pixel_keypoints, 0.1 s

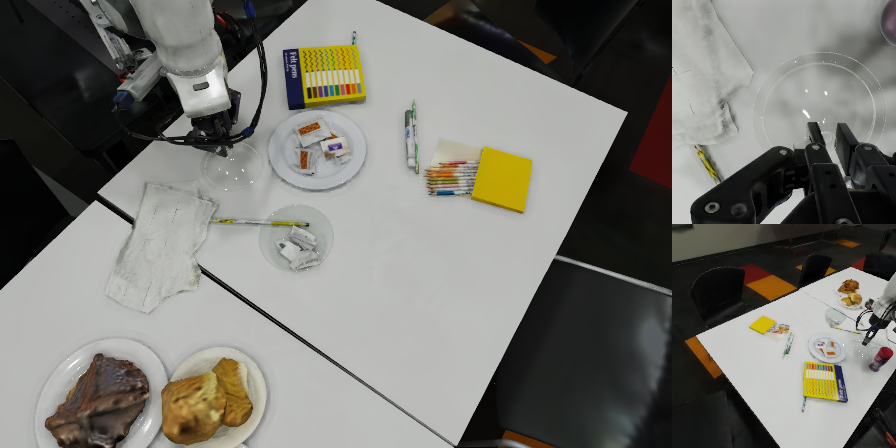R -204 -142 813, -1 47 88, 45 -79 42, 16. Camera 716, 0 -46 -89

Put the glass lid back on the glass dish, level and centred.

R375321508388396511394383503
